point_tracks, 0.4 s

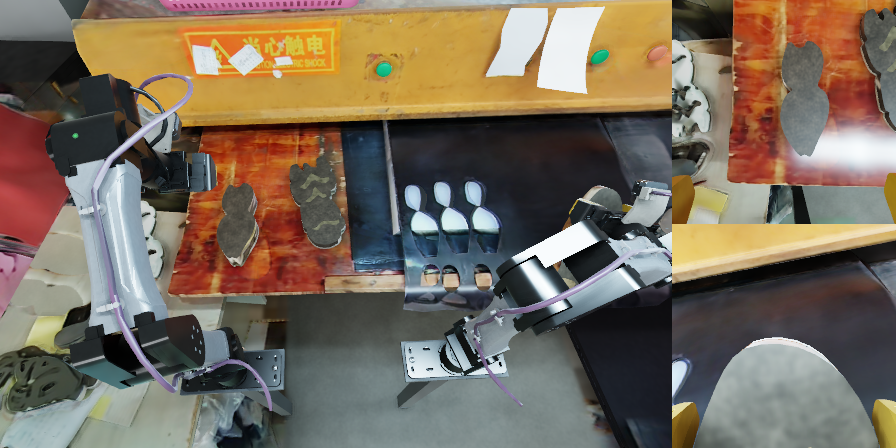R 538 -35 767, 6 -62 79, 99 13 3, 83. L -279 -79 674, 0 5 100, 100 -6 0, 93. Camera 970, -2 -51 -86
0: (637.1, 246.2, 0.673)
1: (578.6, 203.3, 0.766)
2: (628.5, 210.1, 0.769)
10: (143.3, 165.6, 0.554)
11: (209.7, 177.1, 0.674)
12: (145.7, 181.1, 0.674)

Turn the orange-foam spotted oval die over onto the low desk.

0: (638.3, 231.5, 0.647)
1: (592.3, 178.4, 0.715)
2: (624.8, 178.7, 0.717)
